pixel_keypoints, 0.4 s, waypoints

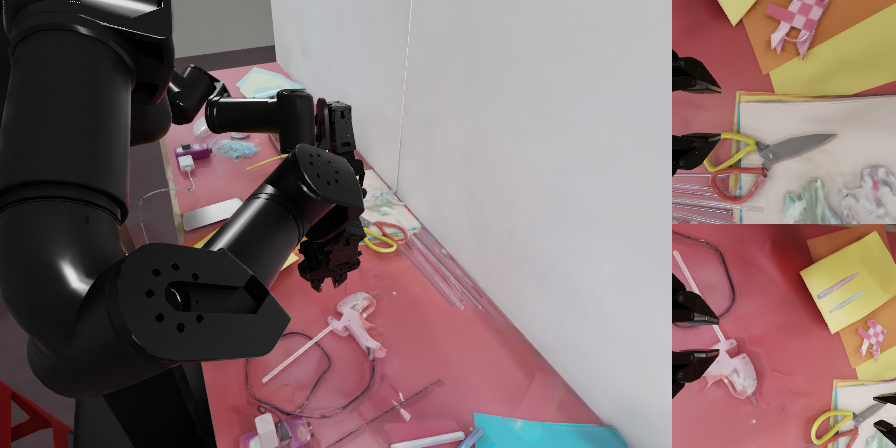R -17 100 774, -8 53 85, 96 -20 21, 23. L 26 -44 1039, 12 91 40, 95 -22 21, 38. Camera 709, -1 -78 -62

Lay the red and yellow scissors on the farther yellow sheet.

R495536500480589501501582499 L534414515554477522532493508
